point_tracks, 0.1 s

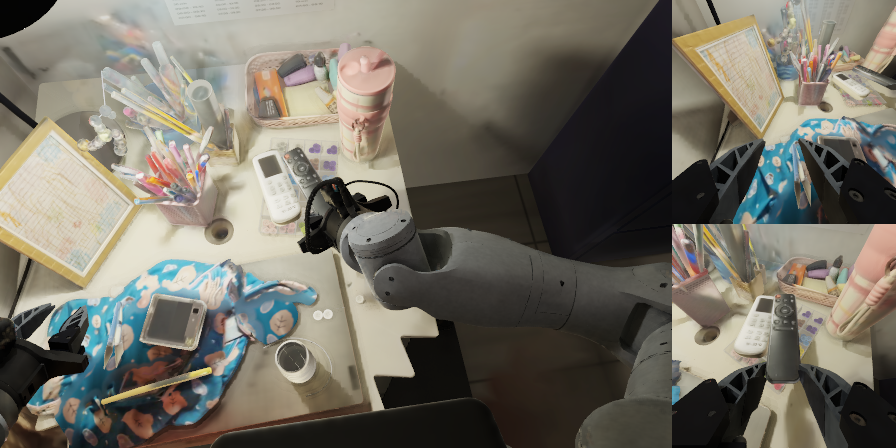R -13 -18 814, -32 -26 91, 87 -45 18, 38. L -370 120 681, 6 -47 88, 100 8 -3, 41. Camera 827, 0 -38 -93
0: (354.1, 233.2, 0.705)
1: (312.1, 220.8, 0.809)
2: (343.6, 204.7, 0.820)
10: (7.9, 377.7, 0.576)
11: (86.0, 314.2, 0.681)
12: (42.0, 310.6, 0.682)

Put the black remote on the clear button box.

0: (351.6, 226.6, 0.724)
1: (324.2, 208.2, 0.832)
2: (335.1, 203.6, 0.835)
10: (8.0, 377.7, 0.576)
11: (86.4, 314.3, 0.681)
12: (41.7, 310.6, 0.682)
